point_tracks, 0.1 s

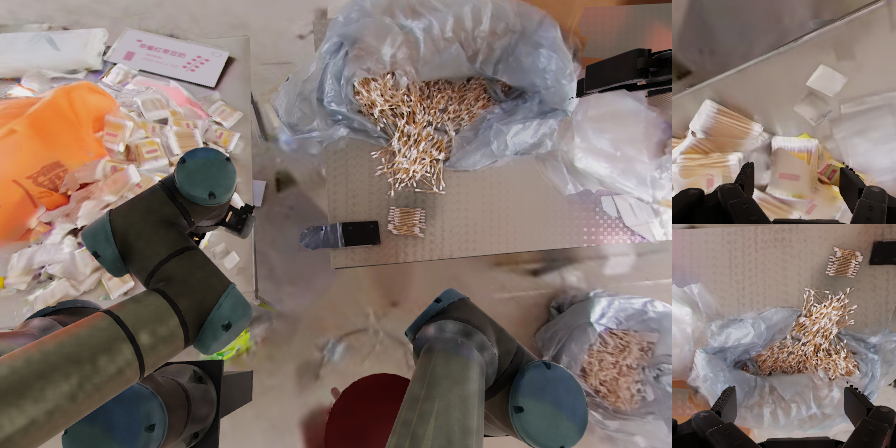R 342 -167 431, -4 -14 99, -100 5 -4, 88. L -279 5 728, -36 22 90, -31 89 -34, 71. Camera 762, 2 -35 -94
0: (725.7, 55.6, 0.312)
1: (656.1, 86.6, 0.433)
2: (571.5, 89.4, 0.429)
10: (202.9, 211.9, 0.619)
11: (191.9, 246.5, 0.712)
12: (211.2, 207.4, 0.743)

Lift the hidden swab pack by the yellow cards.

10: (202.6, 212.9, 0.627)
11: (191.7, 247.2, 0.719)
12: (210.8, 208.3, 0.751)
